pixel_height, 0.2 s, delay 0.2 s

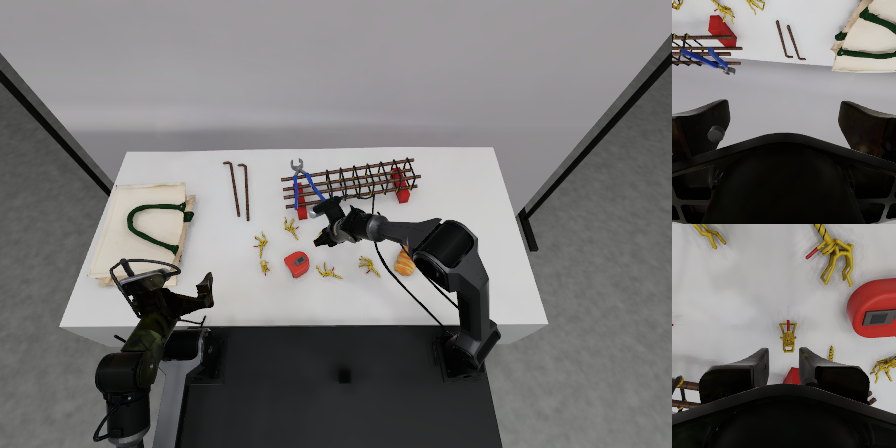R 2 893 490, -21 91 36, -87 0 -49, 25. L -311 702 274, 1 52 86, -100 8 -4, 99. Camera 1003, 1 86 51, 100 -1 0

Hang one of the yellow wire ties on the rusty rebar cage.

R331235105501499501499
